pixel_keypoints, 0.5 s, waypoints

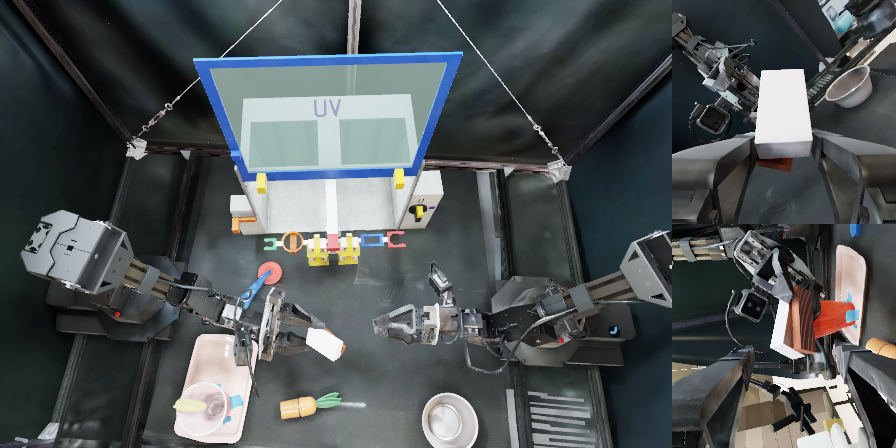R 83 199 787, -99 -1 15, 13 48 87, 52. L -36 221 808, 97 24 -10, -19 92 35, 34. Camera 1000, 1 -39 -92

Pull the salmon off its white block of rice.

R614696536556663538552687532 L436661523494676514494665524
